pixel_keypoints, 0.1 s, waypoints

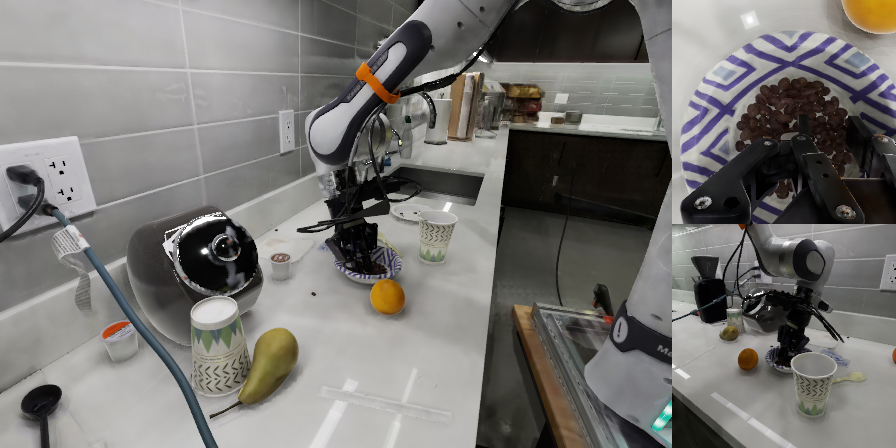R 57 99 739, 26 96 8, -75 25 -61, 33. Camera 404, 2 -92 -40

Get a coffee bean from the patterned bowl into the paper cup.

R510492506527569492520574520
